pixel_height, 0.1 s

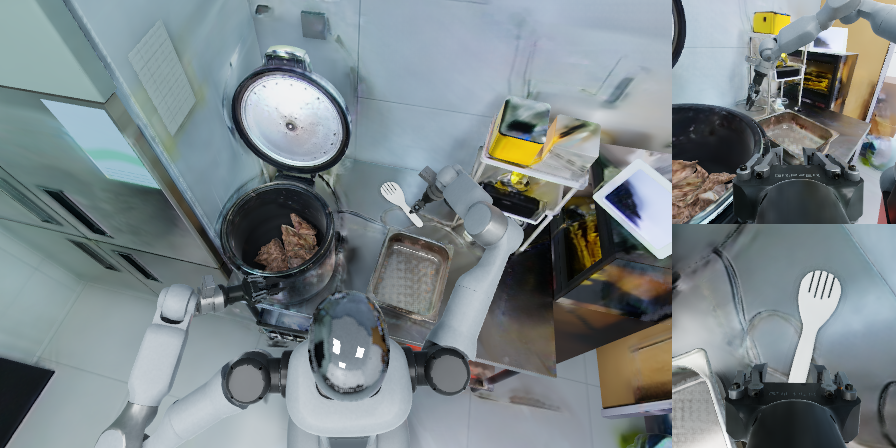R 292 1250 833, -23 94 25, 69 -3 72, 57. L -183 1043 424, 87 35 34, 39 -9 -91, 28. Camera 1374, -2 85 52, 100 2 0

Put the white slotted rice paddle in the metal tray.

R413205120502504501505 L271284328499489498501
